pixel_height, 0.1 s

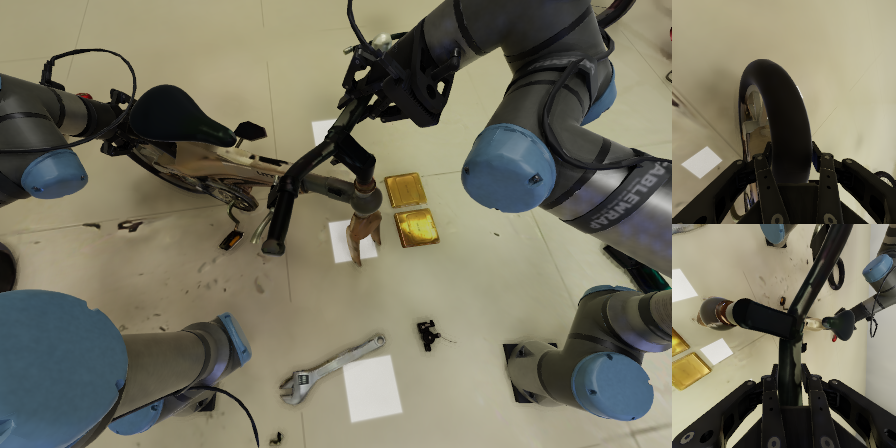R 33 373 366, -59 79 17, -76 -62 19, 36. L -468 549 469, 12 84 53, 34 -54 77, 57. Camera 814, 1 93 37, 100 -1 0

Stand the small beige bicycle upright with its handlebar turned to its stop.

R352109441500500500464 L145130265500500500460
